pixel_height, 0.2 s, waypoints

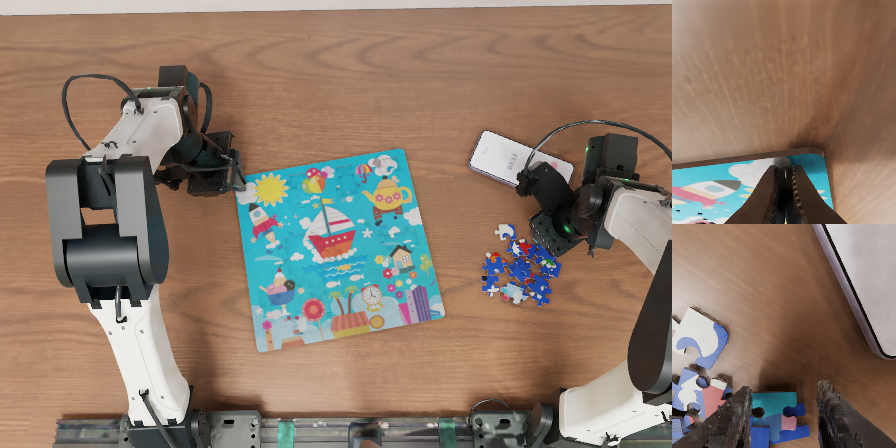R 326 863 292, -7 98 21, 83 -6 56, 35. L -179 870 373, 36 93 -2, 7 0 100, 0. Camera 890, -1 95 33, 100 2 0

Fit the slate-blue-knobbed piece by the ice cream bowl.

R544234017497501500499 L239191009496501502500
